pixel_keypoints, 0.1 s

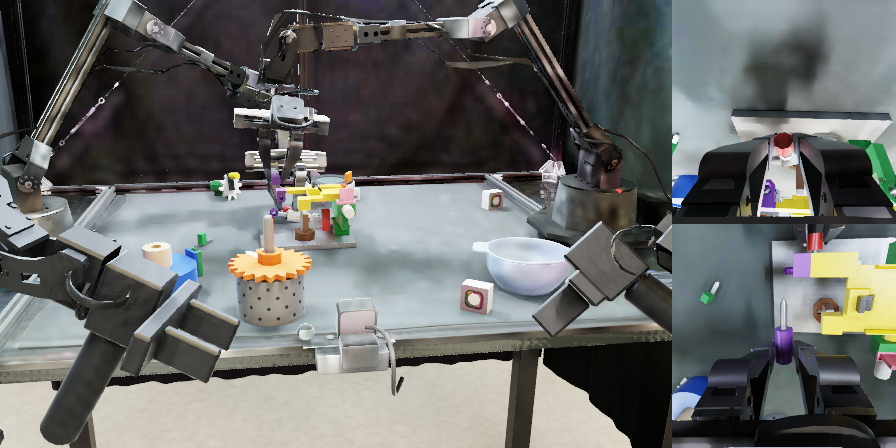R -97 -85 1064, -11 95 28, 98 6 18, 14. L -89 -29 1193, 6 96 -25, 99 -2 17, 13. Camera 369, 0 -95 -30

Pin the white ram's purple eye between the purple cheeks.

R448312500435422501448423499 L454380500459472500448470501
